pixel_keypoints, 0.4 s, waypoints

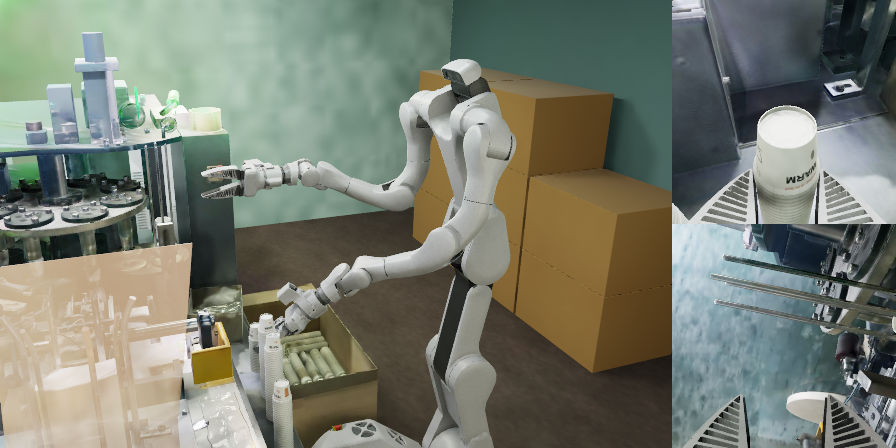R -400 -121 1980, -90 15 -41, -12 83 55, 63. L -233 364 1959, -78 60 18, -5 -35 94, 50. Base. Camera 1132, 0 -94 -34

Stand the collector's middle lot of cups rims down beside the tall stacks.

R408435500371422499371460501 L454647501425673499423688504 B500500500
